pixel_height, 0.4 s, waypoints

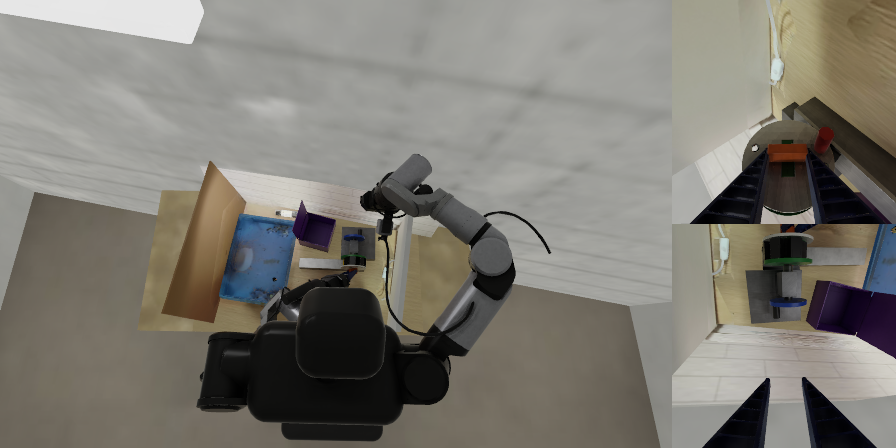R 123 1067 378, -17 99 1, -99 -17 3, 31. L 67 1270 215, 71 56 43, -63 78 3, 36. Camera 1362, 1 95 30, 100 -1 0

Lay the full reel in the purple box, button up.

R372210295500500500501 L351282094500502501464
